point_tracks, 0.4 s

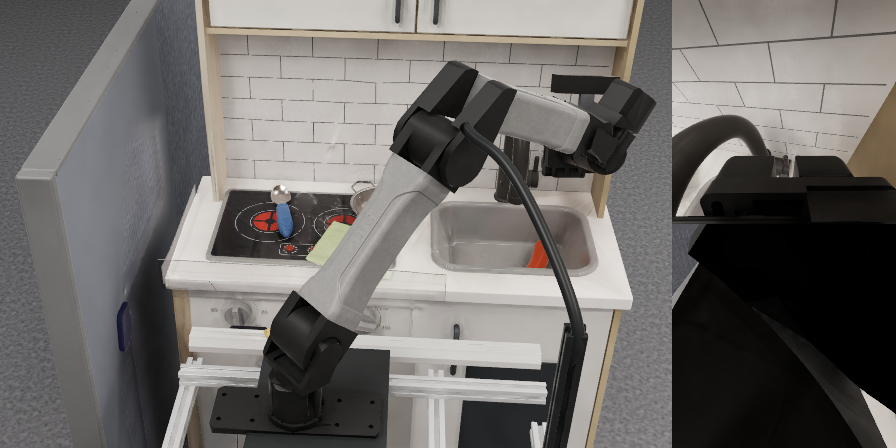R 319 -91 1483, -20 -21 96, 98 0 20, 0. Camera 914, 0 -83 -56
0: (580.0, 177.5, 1.368)
1: (539.5, 164.4, 1.481)
2: (551.8, 164.5, 1.485)

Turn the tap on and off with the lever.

0: (579.9, 173.5, 1.369)
1: (538.1, 159.8, 1.481)
2: (550.2, 159.9, 1.486)
